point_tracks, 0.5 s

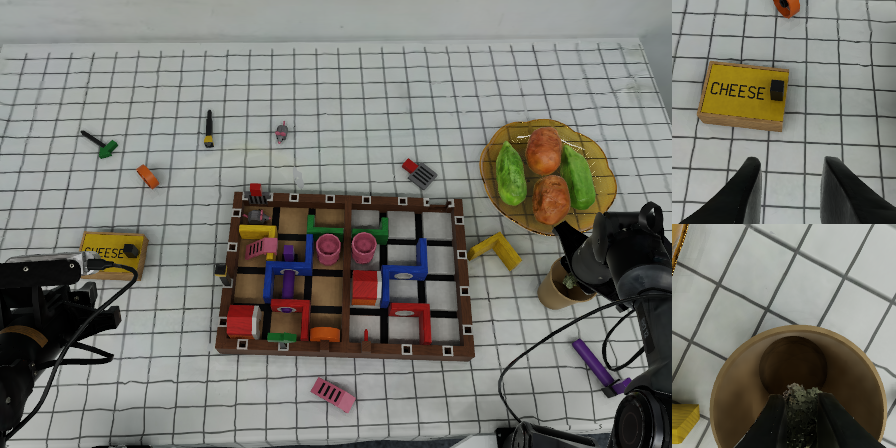R 378 78 806, 20 30 93, 51 78 -36, 13. L -321 87 649, -6 -30 95, 100 -6 4, 24. Camera 866, 2 -42 -91
0: (601.6, 256.2, 0.694)
1: (573.3, 266.0, 0.812)
2: (587.7, 283.4, 0.800)
10: (29.5, 343.6, 0.535)
11: (96.0, 292.6, 0.650)
12: (59.9, 294.9, 0.648)

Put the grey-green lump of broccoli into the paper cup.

0: (601.6, 255.4, 0.697)
1: (570.5, 260.7, 0.818)
2: (591.2, 286.0, 0.801)
10: (29.5, 343.6, 0.535)
11: (95.8, 292.6, 0.650)
12: (60.0, 294.9, 0.648)
